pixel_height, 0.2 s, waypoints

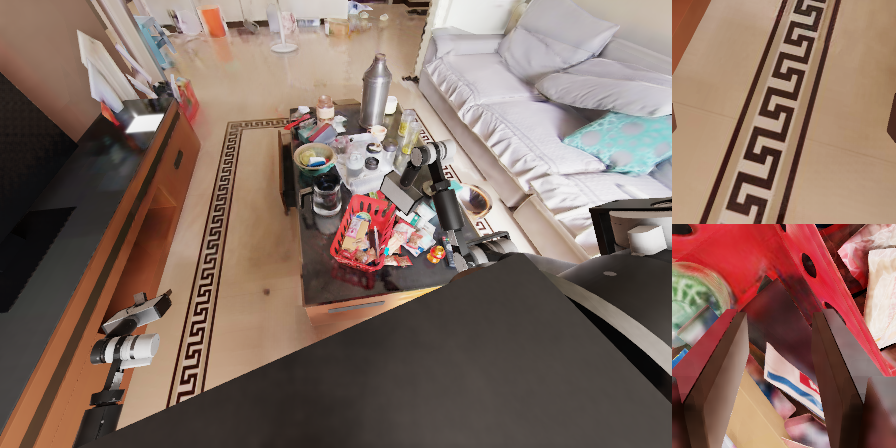R 220 707 555, -6 99 9, 62 11 -77, 21. L -643 836 261, -29 69 67, 92 -1 40, 74. Base. Head -23 54. Camera 867, 1 82 58, 100 -1 0

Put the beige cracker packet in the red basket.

R395217149506495509538 B500500500
